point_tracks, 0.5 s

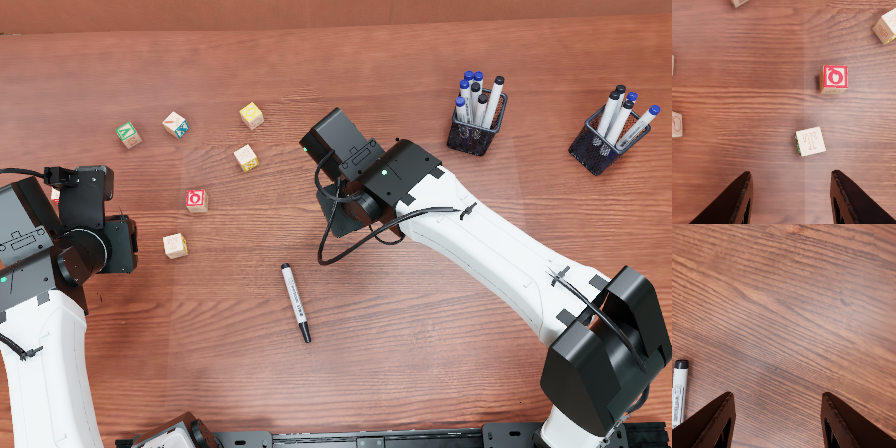R 21 -28 798, -13 4 99, 91 -40 14, 41. L -298 9 766, 2 -24 97, 100 -4 -3, 36. Camera 896, -3 -35 -94
0: (366.9, 197.1, 0.680)
1: (331.6, 213.0, 0.794)
2: (370.2, 196.3, 0.803)
10: (76.5, 256.7, 0.649)
11: (137.6, 229.8, 0.765)
12: (97.3, 231.3, 0.766)

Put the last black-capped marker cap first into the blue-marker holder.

0: (273.9, 217.5, 0.719)
1: (263.5, 255.0, 0.827)
2: (303.2, 242.8, 0.834)
10: (76.5, 256.7, 0.649)
11: (137.6, 229.7, 0.765)
12: (97.2, 231.1, 0.766)
